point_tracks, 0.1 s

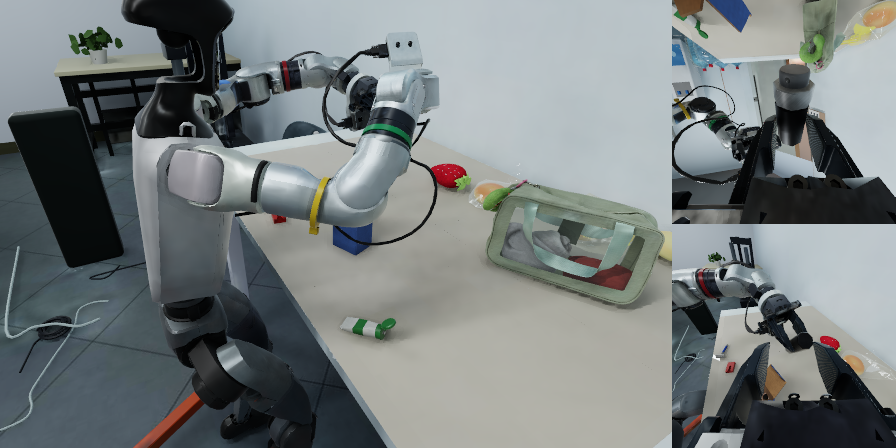R 99 -231 719, -11 -30 95, 99 -12 7, 49. L 112 -219 796, 63 65 -44, 77 -41 49, 30. Camera 483, 0 -86 -50
0: (409.7, 94.8, 0.605)
1: (372.2, 97.2, 0.717)
2: (409.6, 93.7, 0.722)
10: (353.2, 84.5, 0.848)
11: (400.7, 110.8, 0.808)
12: (383.3, 117.7, 0.784)

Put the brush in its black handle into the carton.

0: (418.6, 104.1, 0.618)
1: (380.7, 116.4, 0.733)
2: (417.0, 107.3, 0.737)
10: (356.1, 79.2, 0.839)
11: (397.2, 112.8, 0.802)
12: (389.8, 117.0, 0.795)
